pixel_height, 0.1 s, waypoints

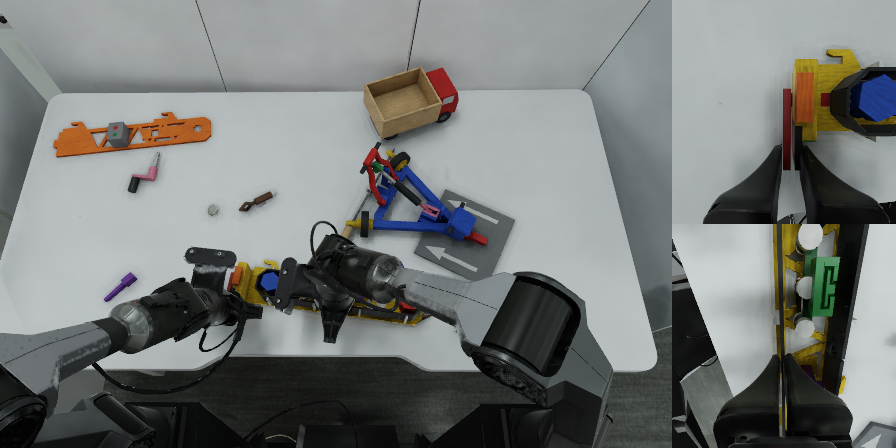R -11 801 200, 2 100 0, 13 0 99, 3. L -199 807 201, 4 97 26, 99 -1 -14, 15. Camera 847, -2 92 40, 100 2 0

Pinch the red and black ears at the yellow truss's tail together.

R338305047501501499497 L228306041500499501496
